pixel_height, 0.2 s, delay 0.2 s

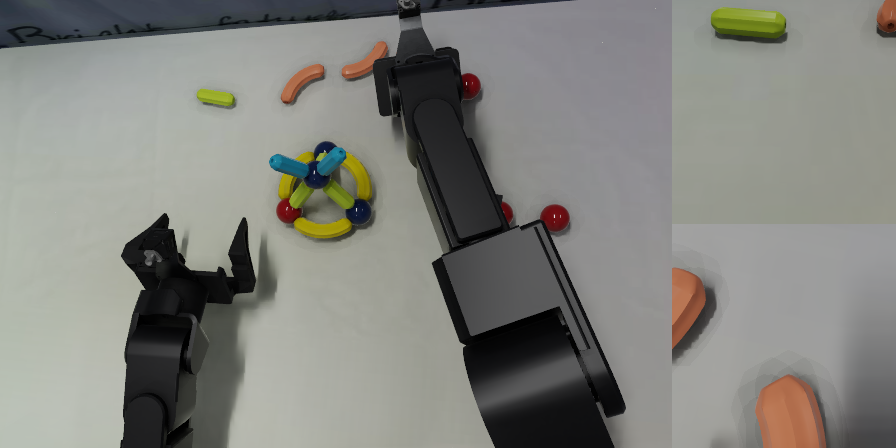R 15 724 379, -6 84 54, 99 -1 12, 51. L -250 687 173, 7 38 92, 100 1 -8, 99. Camera 752, -12 96 24, 99 12 0

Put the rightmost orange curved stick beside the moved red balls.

R415079014497501500499 L202225066
